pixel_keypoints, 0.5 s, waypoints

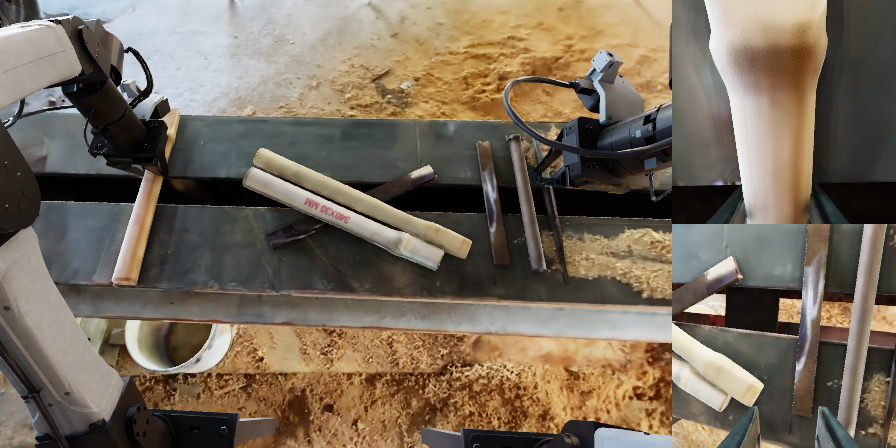R 269 -61 477, -26 15 95, 97 7 25, 30. L -312 -93 651, 3 45 89, 100 3 -4, 29. Camera 554, -3 -44 -90

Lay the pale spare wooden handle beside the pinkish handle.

R814376500699424501729430499 L280346502337419501301418503
